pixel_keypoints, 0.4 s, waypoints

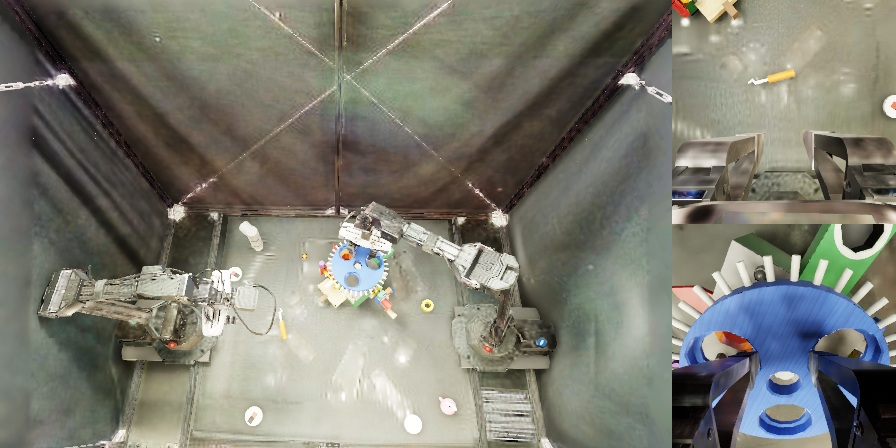R 76 100 1163, -8 58 81, 93 33 -15, 36. L -256 226 975, 28 43 86, -2 90 -44, 30. Camera 1250, 1 -44 -90

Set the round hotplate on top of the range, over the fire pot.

R530518511522550507528553512 L375613500400644501402618498
